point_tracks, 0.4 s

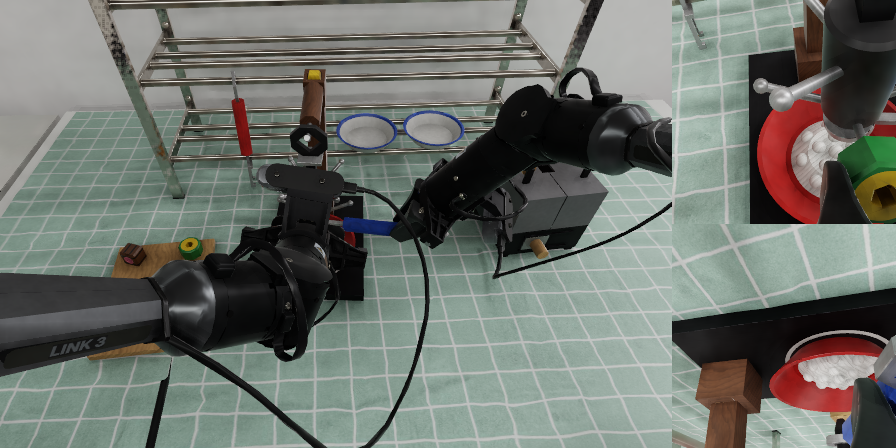R 91 4 575, -52 47 71, -26 70 -66, 20. L -34 11 543, 2 -20 98, 98 18 2, 32. Camera 528, -1 -69 -72
0: (468.6, 178.9, 0.489)
1: (405.1, 217.0, 0.588)
2: (400.4, 237.8, 0.562)
10: (300.4, 258.8, 0.425)
11: (329.6, 236.5, 0.543)
12: (289.9, 229.2, 0.542)

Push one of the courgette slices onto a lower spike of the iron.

0: (468.6, 179.7, 0.489)
1: (403.9, 224.2, 0.580)
2: (401.9, 234.7, 0.567)
10: (300.0, 257.6, 0.432)
11: (326.1, 235.6, 0.550)
12: (291.4, 229.3, 0.549)
